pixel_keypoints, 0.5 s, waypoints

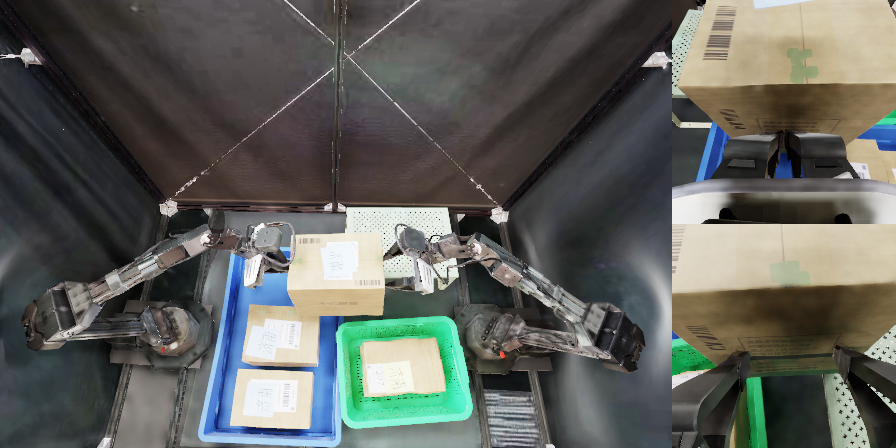R 125 114 863, -78 32 54, 2 -84 54, 64. L -116 109 879, 76 37 54, -3 84 -54, 0. Camera 1139, 2 -44 -90

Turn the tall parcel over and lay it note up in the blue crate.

R590555492545595501544546491 L409548486453574494454562492
